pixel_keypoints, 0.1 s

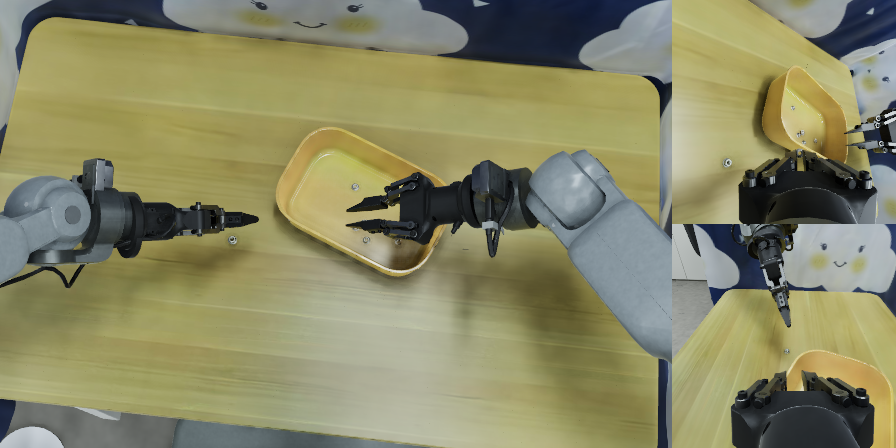R 23 -9 1268, -84 11 53, 4 -96 27, 21. L -117 -6 1280, 78 -2 62, 62 -5 -78, 10. Camera 1333, 0 -29 -96

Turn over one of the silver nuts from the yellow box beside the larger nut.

R590468501517512508517465509 L338495499414495511402494506
